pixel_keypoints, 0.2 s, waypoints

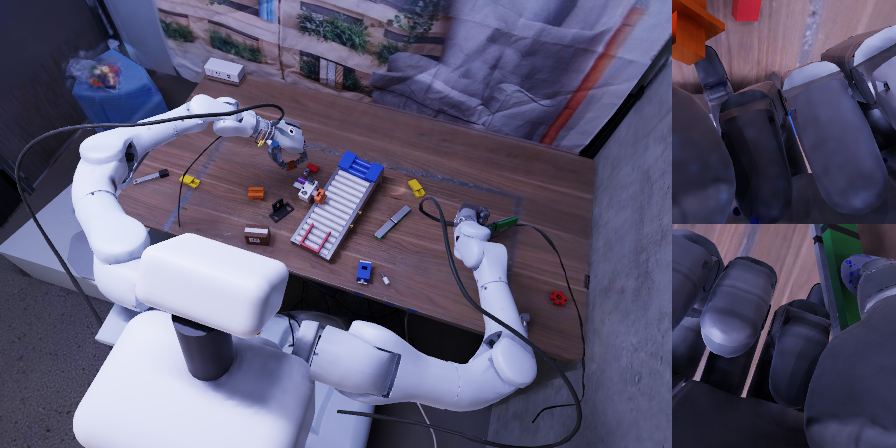R 441 13 1341, 85 7 52, 33 69 -64, 12, tips -45 -154 235, -44 -174 237, -19 -135 144, 4 -133 146, 21 -137 140. L -137 -183 1396, -17 28 94, 88 -40 27, 15, tips -77 154 214, -78 179 215, -35 142 113, -14 142 110, 7 145 107. Camera 1221, 0 -51 -86

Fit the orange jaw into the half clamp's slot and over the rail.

R596501497623499497627505503t500500500m500500500 L459375451459401454454404458i500500500m500500500
